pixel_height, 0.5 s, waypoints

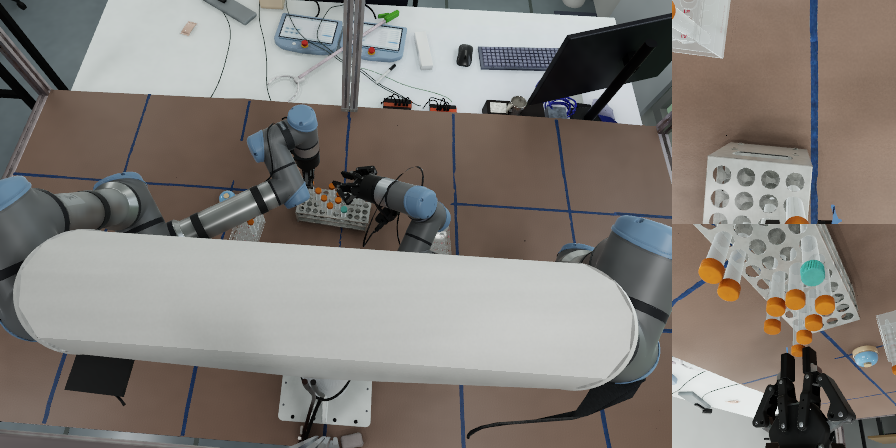R 17 1122 656, -65 54 53, -63 0 -77, 36. L -81 1256 730, 2 100 -3, 9 3 100, 29. Camera 1394, 0 91 42, 100 0 0

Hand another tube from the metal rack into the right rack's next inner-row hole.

R341180272 L310182130500500500499
